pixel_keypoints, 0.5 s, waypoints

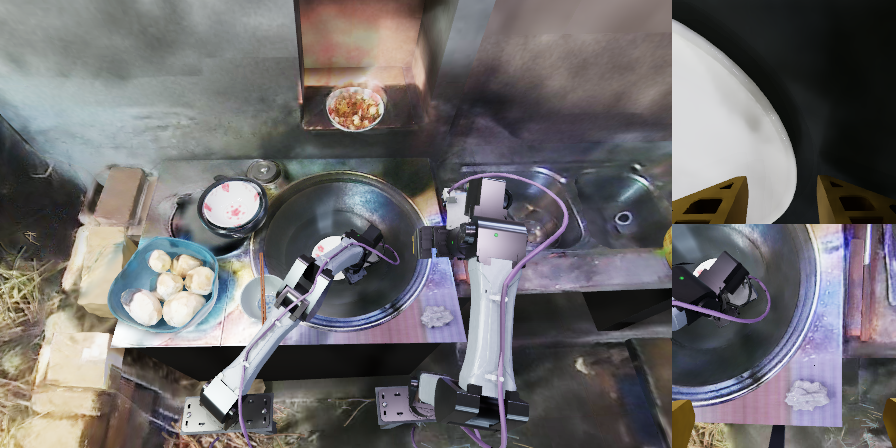R 232 41 782, -4 8 100, 100 -3 4, 92. L 40 164 1237, -12 41 90, 53 80 -29, 31. Camera 1157, 1 -52 -85

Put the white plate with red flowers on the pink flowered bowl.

R631526500582530500636528500 L517558513516586511506564513
